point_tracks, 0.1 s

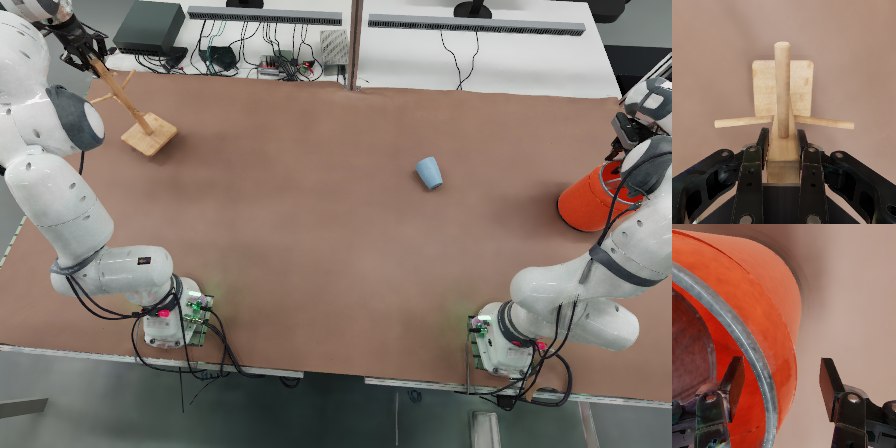R 936 -200 1090, -1 50 87, 5 -87 50, 53. L -743 -486 1018, -1 40 91, 54 -77 35, 26. Camera 1097, 1 -40 -92
0: (642.5, 139.2, 0.986)
1: (616.9, 173.4, 1.072)
2: (608.8, 156.7, 1.108)
10: (72.8, 34.4, 0.908)
11: (106.5, 65.8, 1.026)
12: (94.9, 74.7, 1.009)

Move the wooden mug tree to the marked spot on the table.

0: (645.6, 140.4, 0.974)
1: (617.9, 173.6, 1.065)
2: (610.6, 156.0, 1.098)
10: (72.8, 34.4, 0.908)
11: (103.2, 68.3, 1.021)
12: (98.2, 72.1, 1.014)
